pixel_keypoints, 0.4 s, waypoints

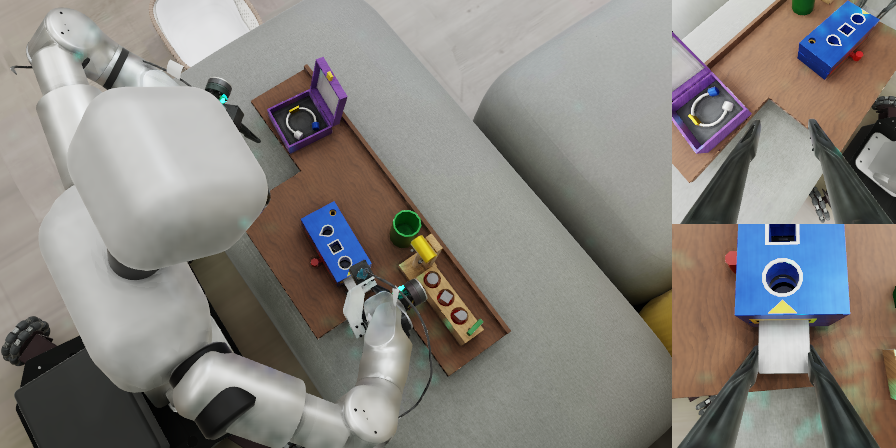R 41 114 1092, -32 -30 90, 87 -47 15, 36. L -147 -127 1070, 74 39 55, -27 92 -29, 41. Camera 1145, 0 -30 -95

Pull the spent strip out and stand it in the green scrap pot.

R556655495524614498533605493 L363367494419431500426398496
